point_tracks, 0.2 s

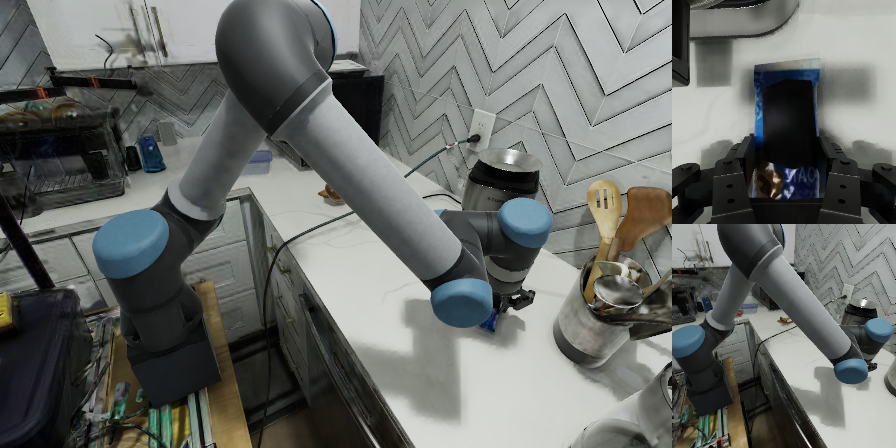R 340 171 734, 17 62 77, 84 32 -44, 41. Camera 570, 1 -83 -56
0: (502.0, 274.1, 0.642)
1: (476.1, 295.9, 0.747)
2: (504.9, 307.5, 0.720)

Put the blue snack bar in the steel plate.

0: (503.5, 269.3, 0.636)
1: (486.6, 295.5, 0.733)
2: (496.5, 299.5, 0.724)
